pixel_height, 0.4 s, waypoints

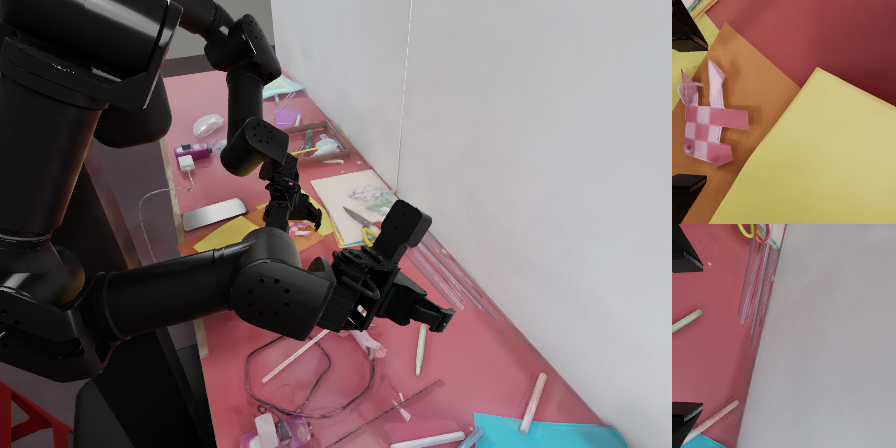R 135 525 479, 65 59 49, 61 -1 -79, 107. L -113 705 875, 5 95 31, -99 0 15, 104. Camera 709, -1 62 78, 100 1 0

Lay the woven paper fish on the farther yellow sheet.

R426296179496495503460 L295225014500500500500
